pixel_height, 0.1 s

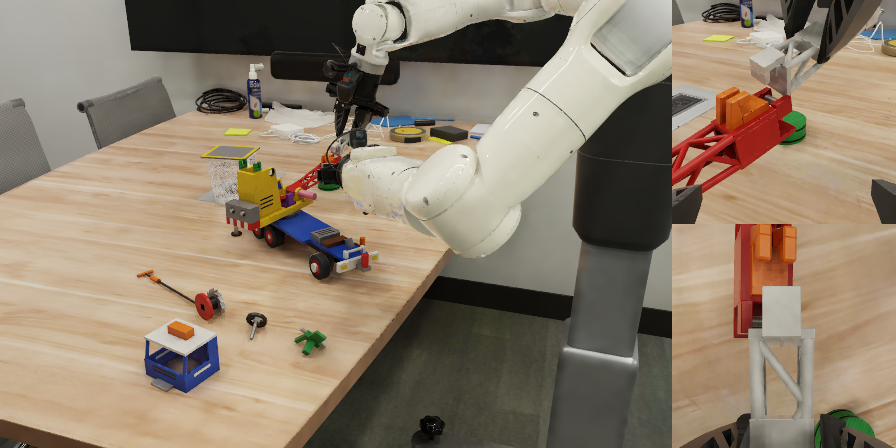R 22 372 1404, -27 96 7, -81 -27 52, 23. L 20 409 1268, -14 26 96, 99 0 15, 70. Camera 529, 0 38 93, 100 1 0

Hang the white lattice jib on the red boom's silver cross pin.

R348139153500500500488 L348173121500500500500
